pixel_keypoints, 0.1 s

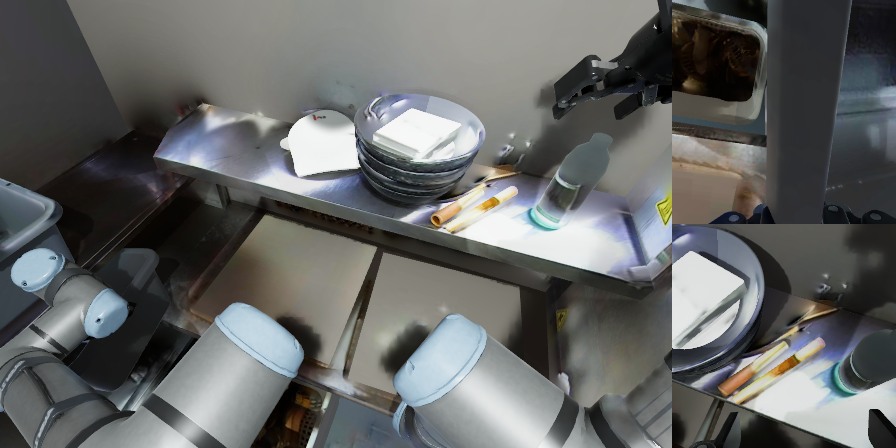R 362 -160 494, 0 24 97, 100 1 0, 87. L -542 225 865, -7 48 88, -98 -17 2, 17. Camera 974, 2 -69 -72

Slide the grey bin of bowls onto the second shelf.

R824247500709336500786337500 L253623480276640483284643483
